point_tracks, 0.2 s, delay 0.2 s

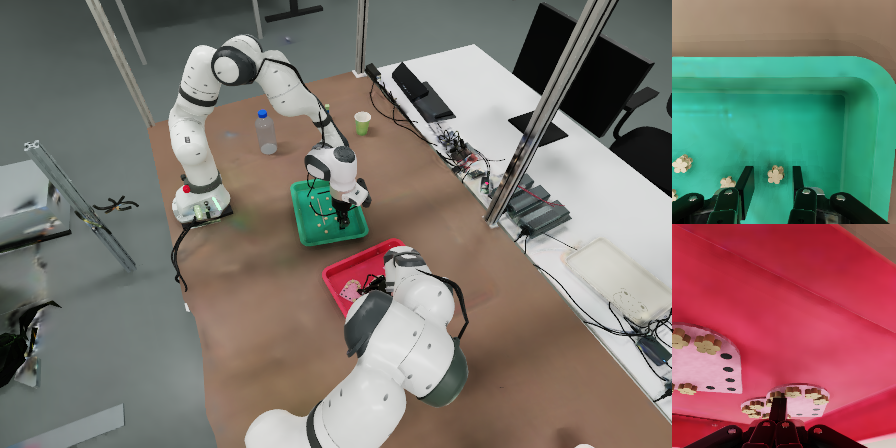R 87 231 1301, -61 15 78, -50 69 -52, 0. L 20 -3 1480, -1 61 79, 24 77 -59, 33. Camera 1196, 0 -61 -79
0: (386.9, 291.8, 1.208)
1: (362.9, 289.8, 1.307)
2: (360.2, 294.5, 1.296)
10: (341.9, 202.6, 1.386)
11: (342.8, 228.5, 1.464)
12: (339.5, 217.9, 1.496)

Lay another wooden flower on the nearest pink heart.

0: (386.8, 292.7, 1.212)
1: (362.9, 290.7, 1.310)
2: (360.1, 295.5, 1.299)
10: (341.4, 203.2, 1.387)
11: (342.9, 228.9, 1.466)
12: (339.5, 218.3, 1.498)
